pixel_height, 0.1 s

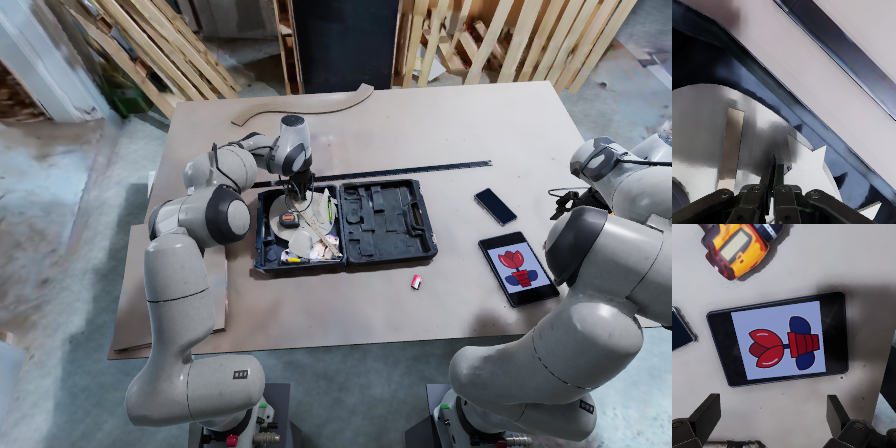R 624 900 570, -21 98 -2, 8 0 -100, 86. L -146 1055 839, -1 100 1, 65 0 76, 5. Camera 1122, -2 83 56, 100 2 0

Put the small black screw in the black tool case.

R559232222500500500499 L303196067499499499520
